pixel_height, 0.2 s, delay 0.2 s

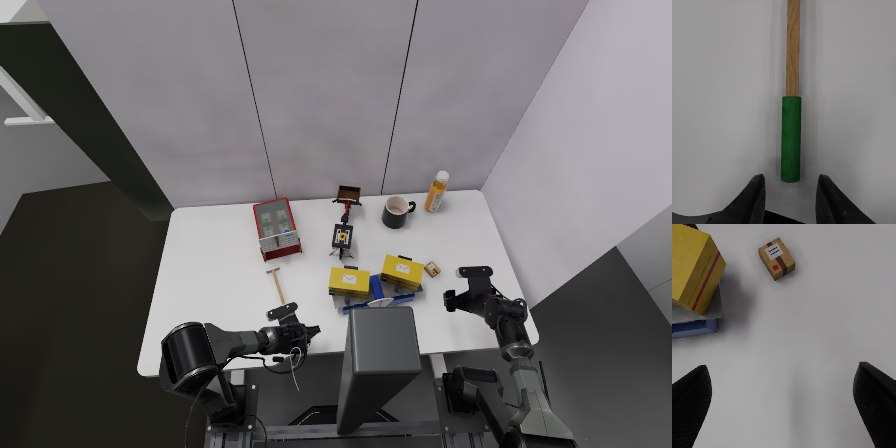R 342 894 355, -5 86 51, 100 1 7, 82. L -121 1013 275, -11 96 27, 93 0 37, 28. Camera 1072, 0 84 55, 100 0 0

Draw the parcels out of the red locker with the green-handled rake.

R462296178500500500501 L294340030500500500501
